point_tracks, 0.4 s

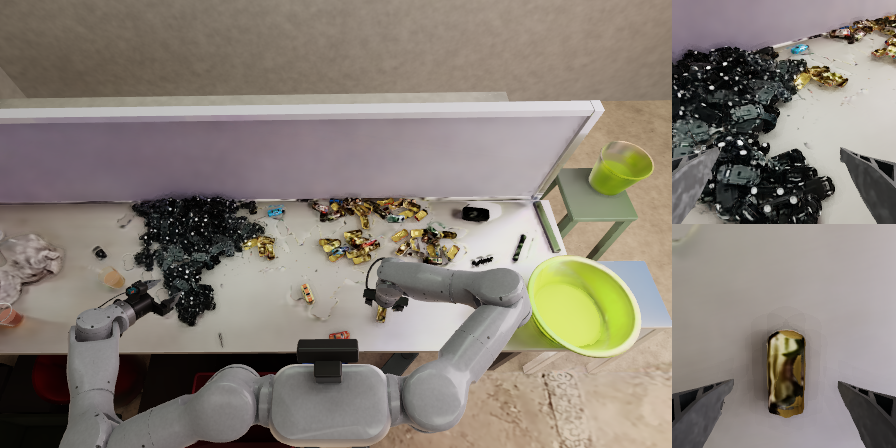R 156 278 1325, 1 52 85, 98 18 -12, 69. L -517 201 1229, 38 -31 87, 89 39 -25, 83. Camera 1333, -1 -52 -85
0: (386.4, 294.1, 1.222)
1: (369.8, 304.5, 1.330)
2: (396.2, 310.1, 1.319)
10: (137.0, 308.3, 1.124)
11: (181.8, 296.2, 1.216)
12: (155.8, 281.9, 1.241)

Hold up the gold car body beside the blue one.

0: (385.9, 297.2, 1.236)
1: (372.8, 308.1, 1.342)
2: (392.2, 312.0, 1.335)
